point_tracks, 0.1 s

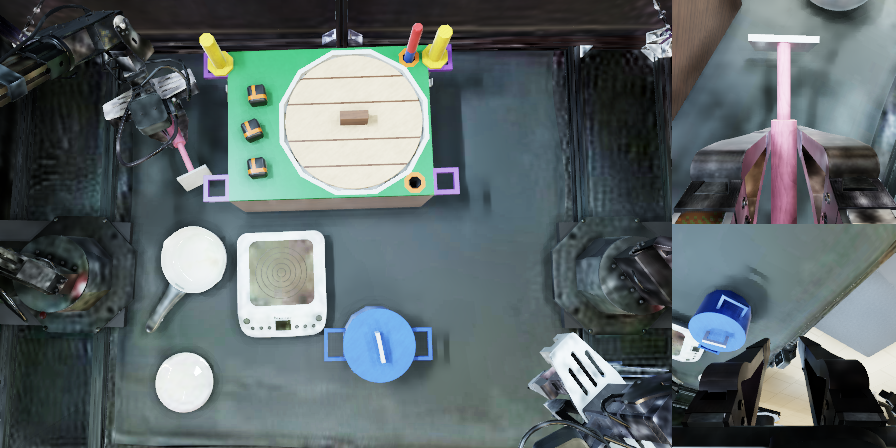R 263 212 578, -27 29 92, 57 82 -9, 24. L -281 -151 830, 18 62 77, -90 43 -13, 15. Camera 851, -1 -11 -99
0: (631.2, 400.8, 0.468)
1: (537.6, 380.1, 0.580)
2: (559.3, 410.3, 0.576)
10: (144.0, 81.7, 0.739)
11: (168.5, 143.1, 0.828)
12: (186.9, 135.2, 0.833)

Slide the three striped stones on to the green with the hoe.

0: (631.1, 400.9, 0.468)
1: (537.4, 379.8, 0.580)
2: (559.5, 410.5, 0.576)
10: (142.9, 84.6, 0.745)
11: (170.7, 144.9, 0.833)
12: (181.2, 140.3, 0.836)
